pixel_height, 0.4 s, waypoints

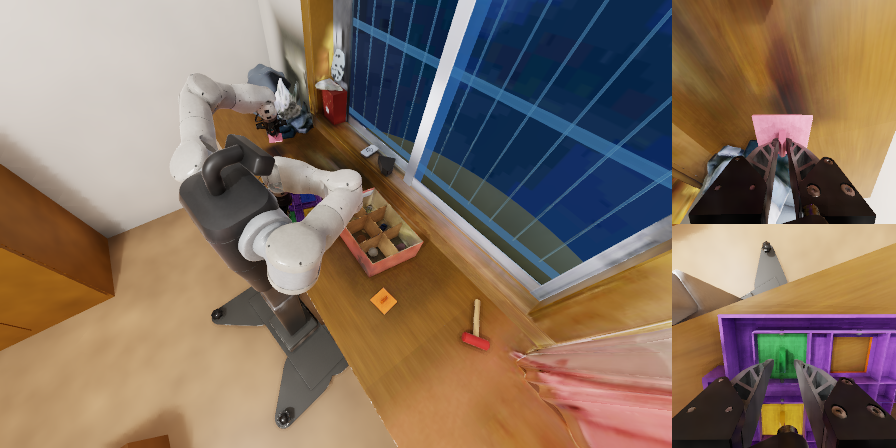R -215 871 672, -1 100 -1, -24 0 97, 29. L -322 791 1135, -9 93 37, -97 0 -24, 7. Camera 913, 0 82 58, 100 0 0

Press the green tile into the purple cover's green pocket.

R286207086500500500501 L275135122500500500493
